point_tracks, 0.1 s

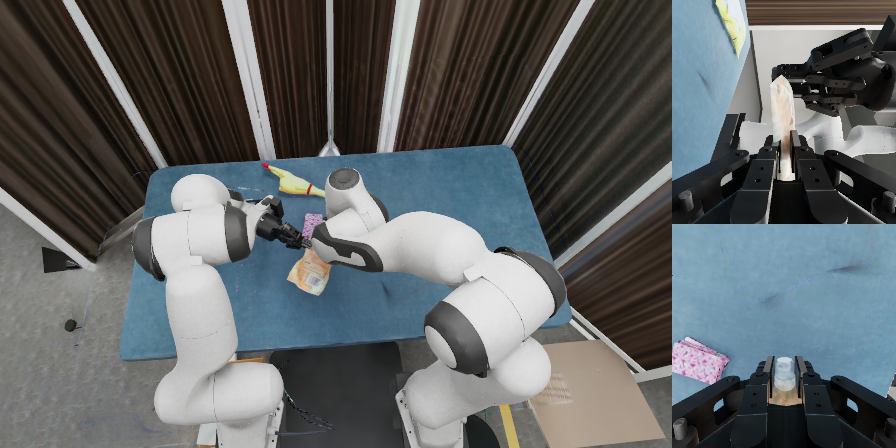R 20 55 1196, 1 48 88, 27 84 -46, 18. L -80 62 1195, 90 39 -20, 1 -47 -88, 8. Camera 1262, 0 -48 -88
0: (343.3, 223.3, 1.090)
1: (341.1, 237.3, 1.204)
2: (344.9, 248.8, 1.187)
10: (272.7, 228.9, 1.219)
11: (308.3, 243.1, 1.183)
12: (308.8, 247.3, 1.207)

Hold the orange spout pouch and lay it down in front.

0: (342.6, 223.5, 1.089)
1: (339.1, 233.1, 1.209)
2: (345.3, 252.7, 1.180)
10: (273.9, 229.3, 1.219)
11: (309.5, 244.3, 1.186)
12: (309.8, 247.3, 1.203)
